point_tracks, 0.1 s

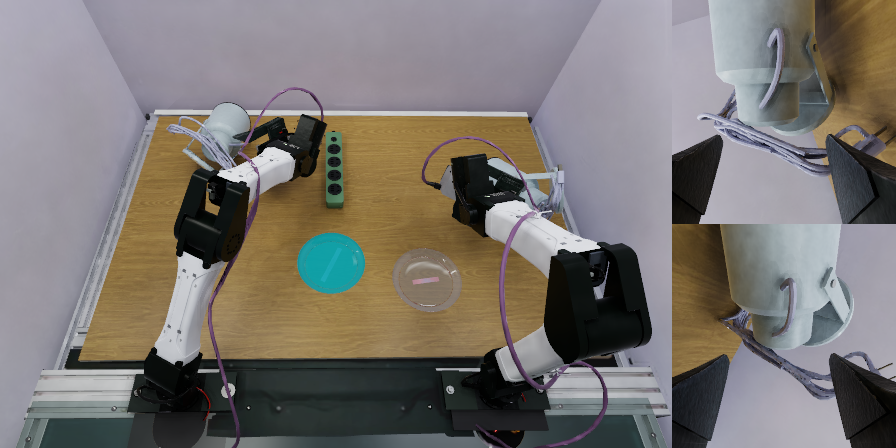R 380 -44 878, 57 -19 80, 31 -85 -42, 82. L -222 -178 986, -69 -35 63, 16 77 61, 83. Camera 854, 1 -53 -85
0: (496.0, 213.0, 0.782)
1: (498.6, 223.6, 0.900)
2: (521.9, 183.1, 0.857)
10: (274.6, 163.7, 0.911)
11: (251.4, 169.2, 1.017)
12: (238.8, 132.1, 0.955)

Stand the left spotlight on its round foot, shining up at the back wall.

0: (497.4, 213.0, 0.785)
1: (499.1, 222.4, 0.903)
2: (522.1, 181.8, 0.859)
10: (273.4, 161.8, 0.910)
11: (248.2, 166.3, 1.013)
12: (236.1, 129.3, 0.948)
